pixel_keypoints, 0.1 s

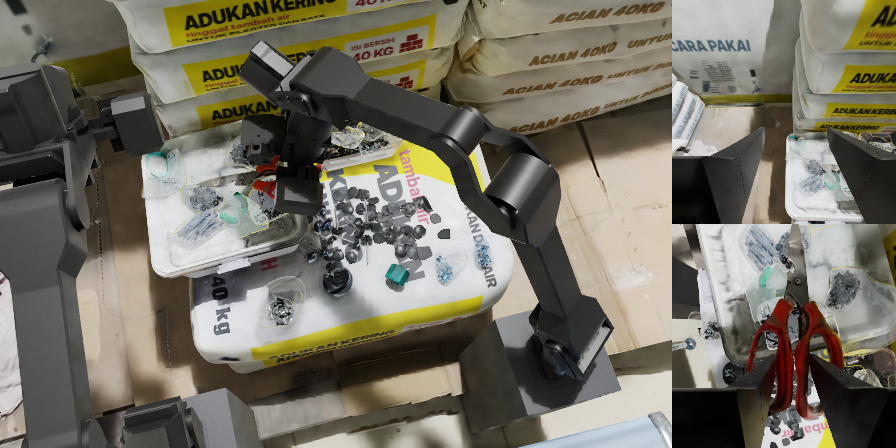R -64 -72 967, -24 41 88, 2 -90 43, 27. L -291 -122 744, -19 -49 85, 97 -23 9, 58. Camera 1025, 0 -36 -93

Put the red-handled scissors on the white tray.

R440389508430470508428439503 L227404500281328500208352500
